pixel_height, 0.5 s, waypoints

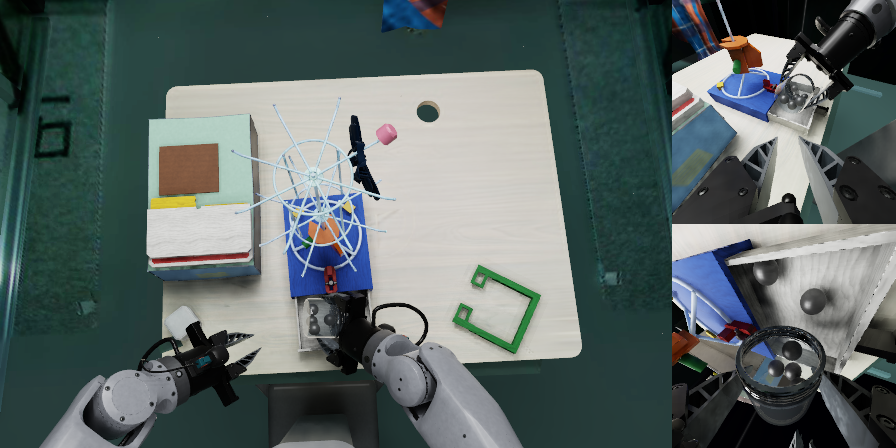R -26 1093 89, -65 65 39, -11 44 -89, 69. L -146 1046 37, 64 67 38, 51 1 -86, 24. Camera 1163, 0 97 23, 100 0 0

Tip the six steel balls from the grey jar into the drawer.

R326316075504504523459 L251345117500500500499
